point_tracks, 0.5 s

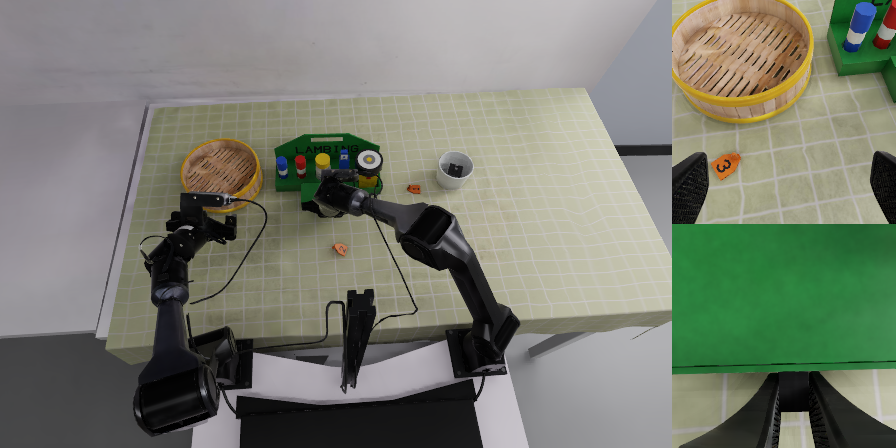R -16 -37 1124, -1 15 99, 100 -2 1, 14. L -278 -15 925, 7 -33 94, 100 9 -4, 88. Camera 991, 0 -48 -88
0: (330.1, 201.9, 1.005)
1: (324.1, 210.8, 1.123)
2: (336.4, 210.6, 1.124)
10: (192.2, 236.3, 0.812)
11: (236.7, 219.5, 0.923)
12: (190.0, 215.4, 0.927)

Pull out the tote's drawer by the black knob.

0: (329.9, 210.3, 0.991)
1: (326.4, 218.4, 1.110)
2: (333.7, 218.3, 1.110)
10: (192.3, 236.3, 0.812)
11: (236.7, 219.5, 0.923)
12: (189.9, 215.4, 0.927)
